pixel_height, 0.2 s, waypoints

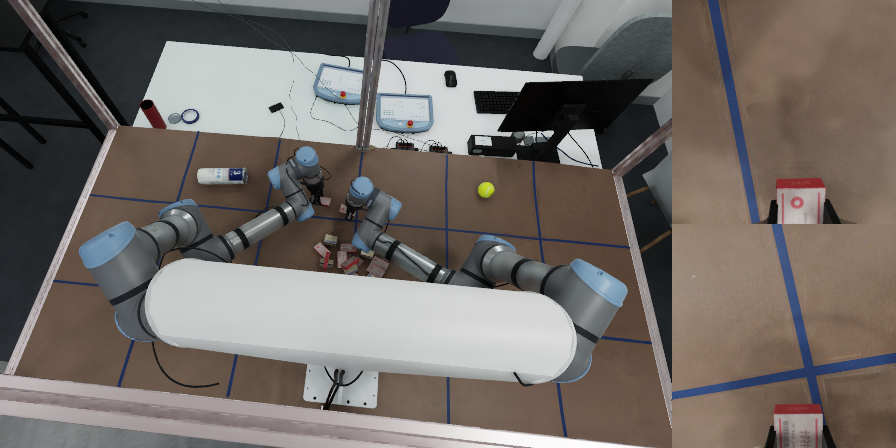R 78 1502 773, -10 98 19, -31 15 -94, 38. L -51 1507 830, 14 99 -4, 25 0 97, 38. Camera 1573, 1 90 43, 100 -1 0

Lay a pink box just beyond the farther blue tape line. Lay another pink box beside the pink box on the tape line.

R343199055504478498462 L318197041500482500462
